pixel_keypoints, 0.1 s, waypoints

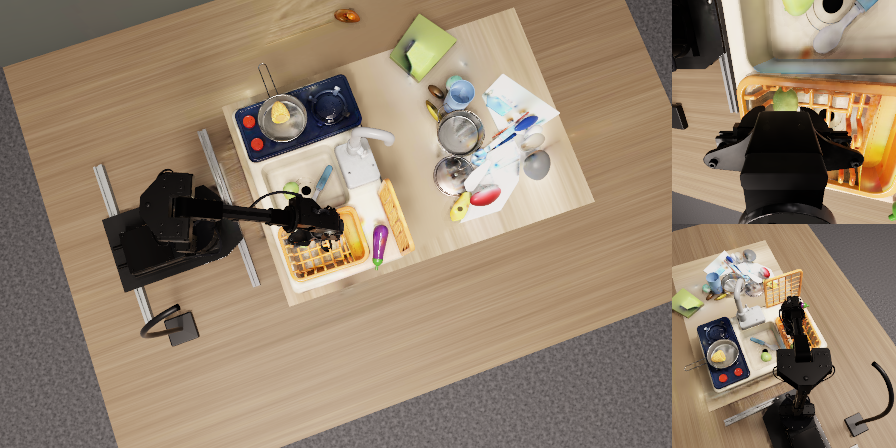R -59 30 1126, -30 20 93, 91 -24 34, 36. Camera 1243, 1 -12 -99

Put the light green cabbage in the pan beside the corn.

R485507515458529515480519513
